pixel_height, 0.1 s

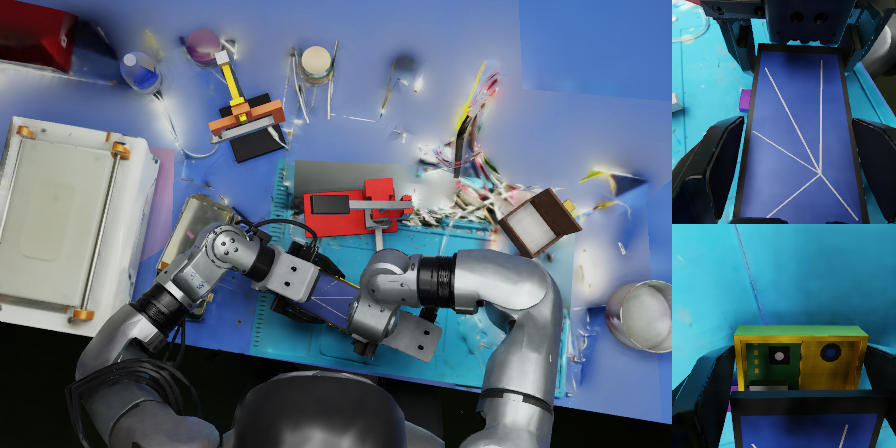R 59 856 -21, 9 99 -6, -43 -2 -90, 68. L -7 823 11, 78 50 -39, -43 -3 -90, 63. Camera 873, 1 99 14, 100 -1 0

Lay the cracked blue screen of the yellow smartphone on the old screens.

R374320017500500500484 L318292051500500500484
